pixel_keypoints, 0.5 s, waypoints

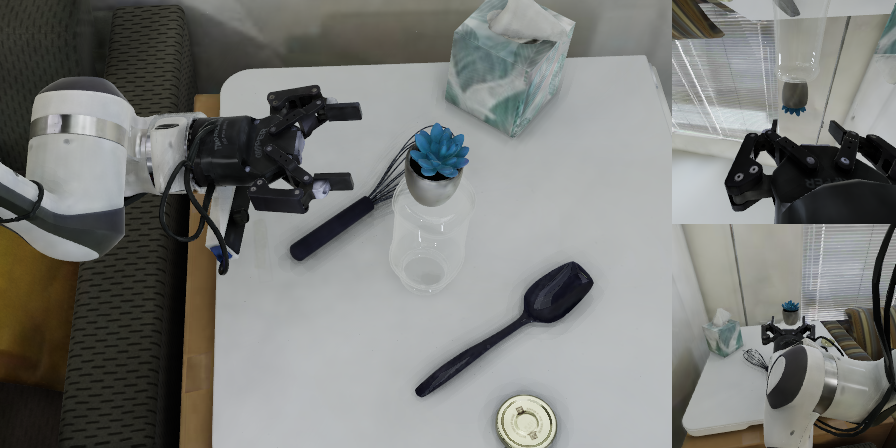R 23 -81 997, 97 -2 -24, 12 -82 56, 88. Camera 1002, 0 -57 -82

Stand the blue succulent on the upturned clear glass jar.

R385376488488435486503313488
